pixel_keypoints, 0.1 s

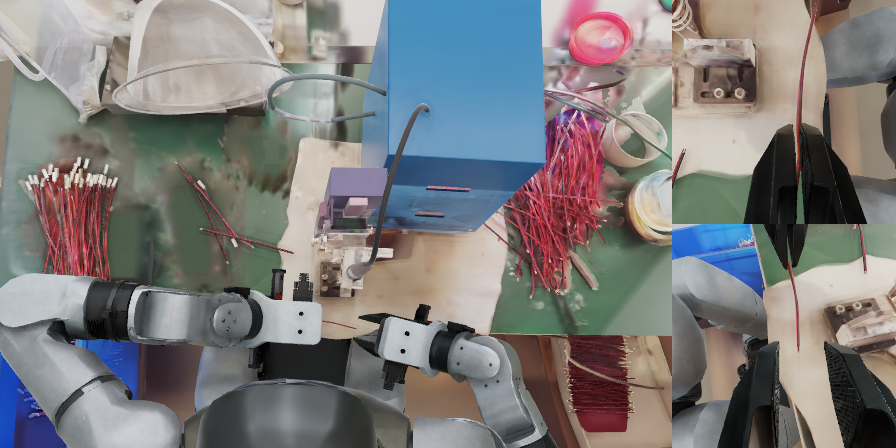R 36 140 770, -81 -12 57, 25 -96 14, 23. L -45 127 779, 52 13 84, -5 99 -13, 2. Camera 855, 6 -12 -99

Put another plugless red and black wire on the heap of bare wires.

R608696500520690499528636500 L408646501466656501467636501
